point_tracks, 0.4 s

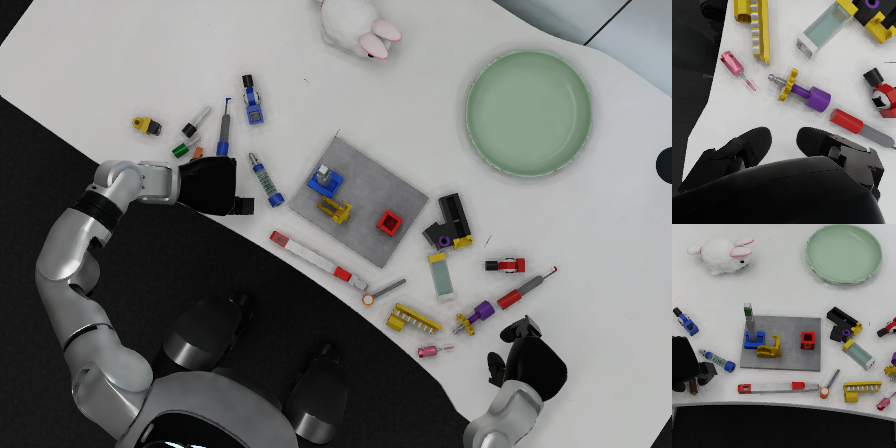R 246 184 1313, -29 -11 95, 51 -86 6, 21, tips -10 61 133, -11 91 131, -47 33 64. L -179 -37 1369, 1 8 100, 97 25 -3, 26, tips 5 65 124, 8 99 131, 44 39 55. Camera 1392, 0 -7 -100
0: (543.2, 369.9, 1.199)
1: (495.0, 360.4, 1.312)
2: (508.9, 336.6, 1.314)
3: (-0.010, 0.061, 0.133)
4: (-0.011, 0.091, 0.131)
5: (-0.047, 0.033, 0.064)
10: (208.3, 190.8, 1.249)
11: (234.3, 203.7, 1.368)
12: (205.5, 196.3, 1.369)
13: (0.005, 0.065, 0.124)
14: (0.008, 0.099, 0.131)
15: (0.044, 0.039, 0.055)

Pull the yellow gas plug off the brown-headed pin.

0: (543.2, 369.9, 1.199)
1: (495.5, 359.6, 1.312)
2: (508.5, 337.2, 1.314)
10: (209.9, 191.9, 1.263)
11: (234.0, 204.0, 1.382)
12: (207.4, 197.1, 1.383)
